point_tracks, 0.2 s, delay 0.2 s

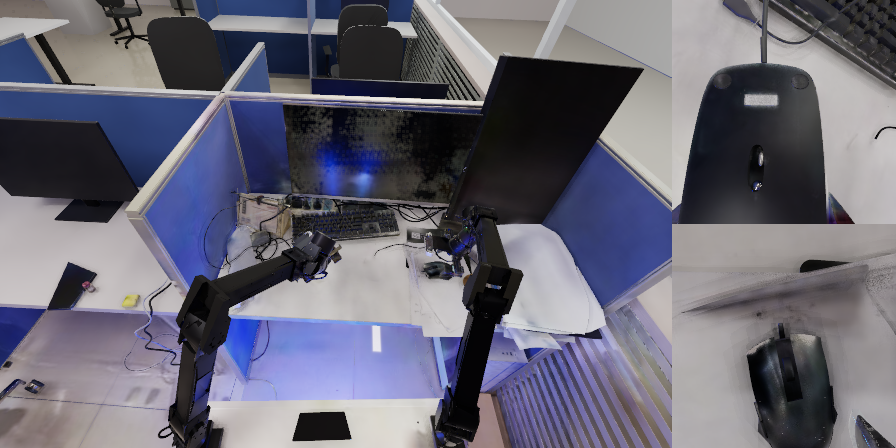R 354 131 988, -28 59 76, 14 -76 64, 87. L -41 125 947, 14 9 99, 80 -59 -6, 60. Camera 893, 3 -69 -72
0: (462.4, 243.8, 0.897)
1: (442.2, 276.7, 0.954)
2: (439.3, 249.9, 1.022)
10: (315.6, 264.3, 0.829)
11: (333.3, 255.4, 0.945)
12: (313.5, 269.8, 0.950)

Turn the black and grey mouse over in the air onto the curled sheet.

0: (460.6, 243.3, 0.867)
1: (430.8, 273.7, 0.916)
2: (436.2, 250.8, 0.991)
10: (312.3, 263.7, 0.812)
11: (333.5, 251.3, 0.917)
12: (324.4, 263.0, 0.930)
